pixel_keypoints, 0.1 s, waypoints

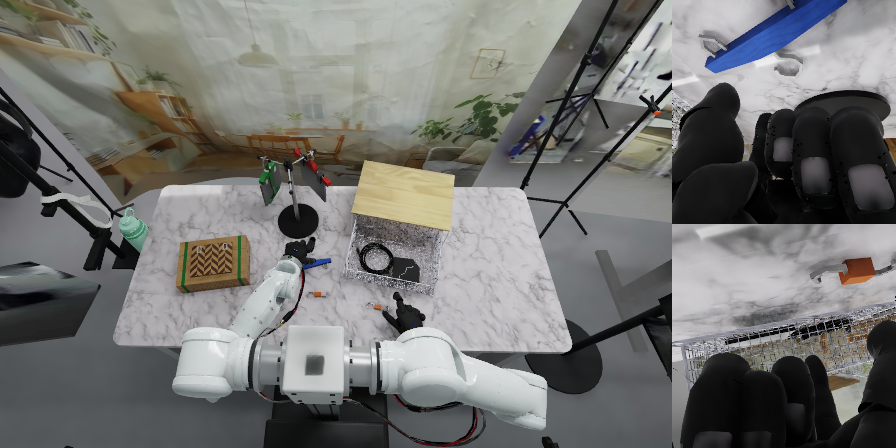R 196 289 1253, -65 -26 72, -56 80 -22, 47, tips -9 -116 196, 12 -163 198, 11 -119 113, 15 -111 103, 21 -115 96. L -90 117 1349, 48 34 81, -22 -85 48, 29, tips -29 137 200, -22 165 201, -11 118 119, -7 115 105, 2 117 92. Camera 1289, -1 -52 -85

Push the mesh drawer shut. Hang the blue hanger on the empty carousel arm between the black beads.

R584648501562610501550639499t501500500i500501500m500500500 L452541511469542513473563508t501501500i500500500m500500500
